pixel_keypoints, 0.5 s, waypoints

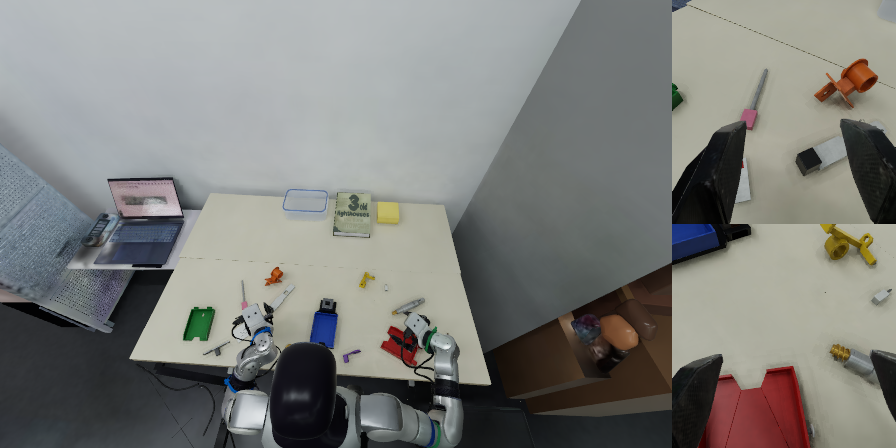R 209 335 920, -60 -7 79, 63 -66 42, 81. L -260 278 908, -40 -39 83, 89 -40 24, 52. Camera 1021, -2 -62 -79

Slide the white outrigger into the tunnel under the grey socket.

L457653598444622582432643572
